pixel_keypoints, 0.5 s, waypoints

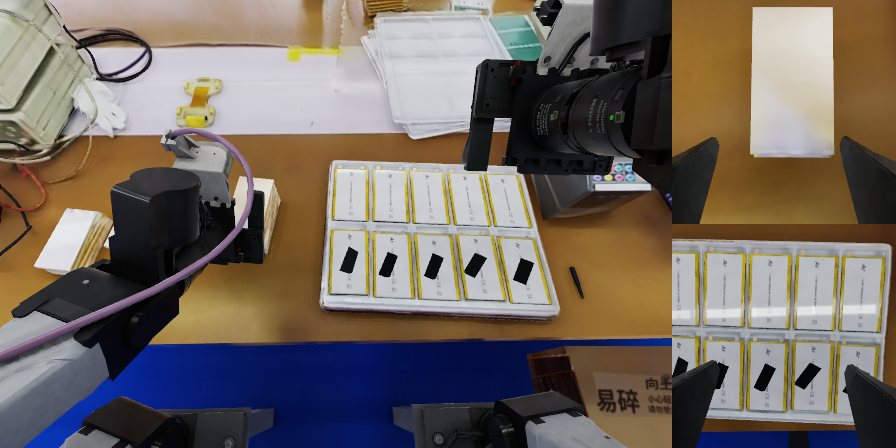R 199 -83 389, 2 -26 96, 100 4 -1, 87. L -160 4 510, 9 -43 90, 99 10 -5, 86. Camera 551, 0 -46 -89

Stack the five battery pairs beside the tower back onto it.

R737408500622393500716398500 L272401484361451507292440507
